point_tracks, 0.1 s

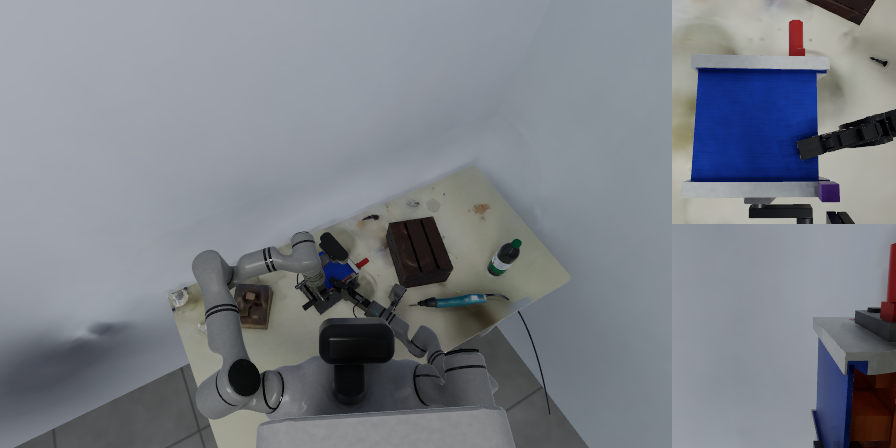R -7 191 1230, -81 -51 29, -3 52 85, 25. L -46 209 1167, 9 47 88, 61 67 -42, 4. Camera 1287, 2 -54 -84
0: (364.8, 304.7, 1.195)
1: (334.0, 280.5, 1.211)
2: (333.7, 285.9, 1.249)
10: (315.7, 279.2, 1.061)
11: (323.3, 295.5, 1.162)
12: (318.6, 289.7, 1.172)

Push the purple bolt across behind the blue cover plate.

0: (372.7, 309.7, 1.187)
1: (341.7, 285.2, 1.204)
2: (341.1, 290.6, 1.241)
10: (315.8, 280.5, 1.069)
11: (323.2, 296.6, 1.170)
12: (318.7, 291.0, 1.179)
